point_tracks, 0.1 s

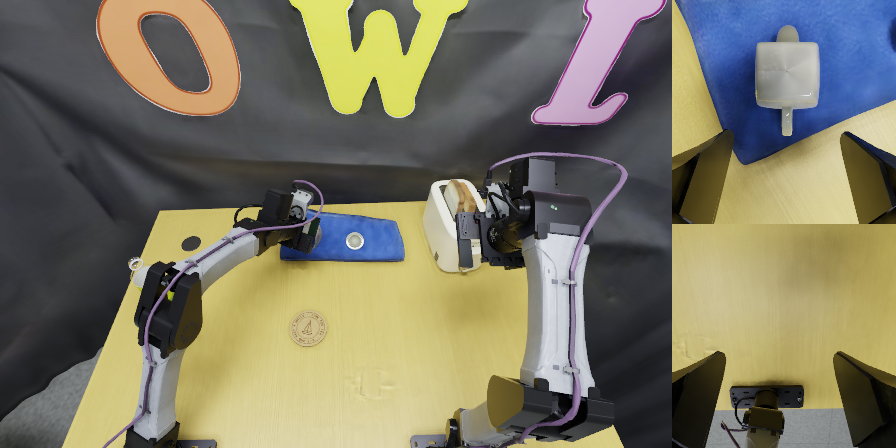R 293 77 687, 1 22 98, 100 -1 0, 87. L -107 39 1010, 34 -7 94, 89 35 -29, 87. Camera 885, -2 -65 -76
0: (514.1, 254.9, 0.570)
1: (457.1, 263.2, 0.687)
2: (511.3, 262.9, 0.687)
10: (278.8, 242.2, 0.897)
11: (315.2, 243.9, 0.994)
12: (283.5, 230.8, 1.025)

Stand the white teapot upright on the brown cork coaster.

10: (280.2, 243.3, 0.901)
11: (316.3, 244.9, 0.998)
12: (284.8, 231.8, 1.030)
